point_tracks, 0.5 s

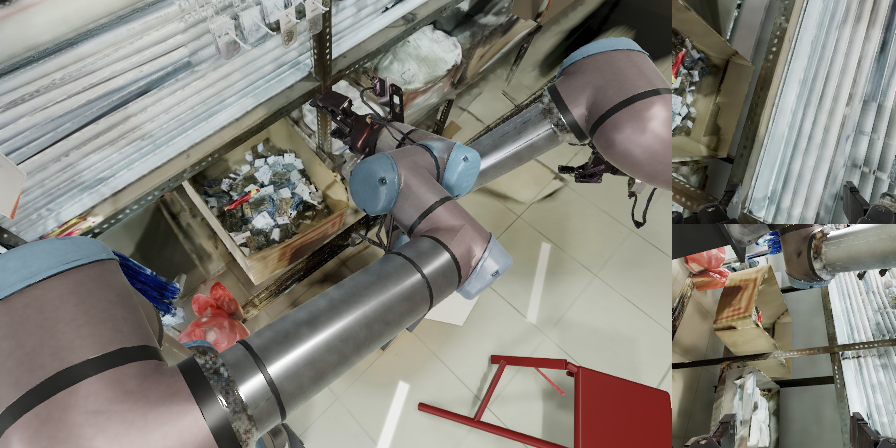R 573 -174 960, -93 -16 33, -16 -63 -76, 87. L -23 -209 736, -65 -45 61, -41 -47 -78, 82. Camera 1160, 0 -47 -88
0: (618.9, 160.1, 0.920)
1: (557.0, 170.8, 1.000)
2: (569.4, 138.2, 0.919)
10: (367.9, 134.6, 0.662)
11: (312.2, 96.6, 0.696)
12: (335.3, 133.4, 0.775)

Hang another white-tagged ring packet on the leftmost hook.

0: (619.0, 160.1, 0.919)
1: (557.1, 170.8, 1.000)
2: (569.5, 138.1, 0.919)
10: (335.7, 192.0, 0.789)
11: (289.5, 171.5, 0.851)
12: (325.3, 183.6, 0.914)
